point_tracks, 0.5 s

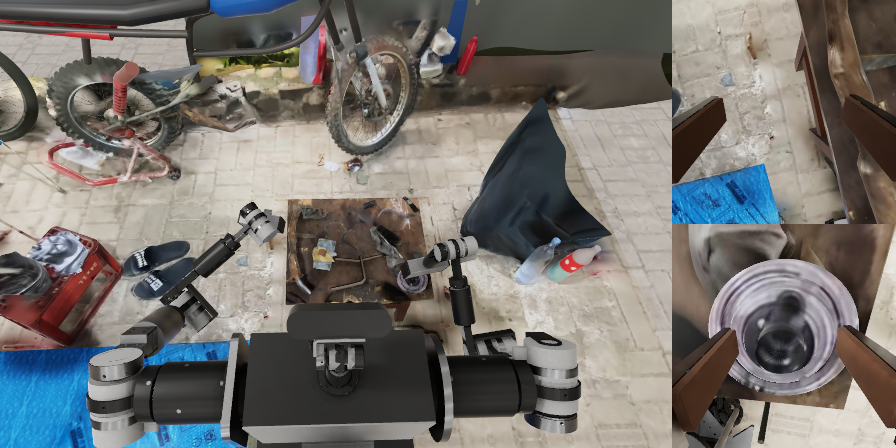R 287 181 1470, -7 34 94, 97 -19 13, 55. L -243 18 1504, 6 20 98, 98 16 -9, 70. Camera 1388, 1 -55 -84
0: (424.5, 266.4, 1.357)
1: (405.6, 276.4, 1.465)
2: (425.4, 272.2, 1.475)
10: (262.4, 222.2, 1.386)
11: (281.9, 230.9, 1.499)
12: (258.2, 226.9, 1.508)

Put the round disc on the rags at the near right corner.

0: (450.1, 259.8, 1.290)
1: (428.2, 270.7, 1.398)
2: (448.9, 266.3, 1.408)
10: (262.4, 222.2, 1.386)
11: (281.9, 230.8, 1.499)
12: (258.3, 226.9, 1.508)
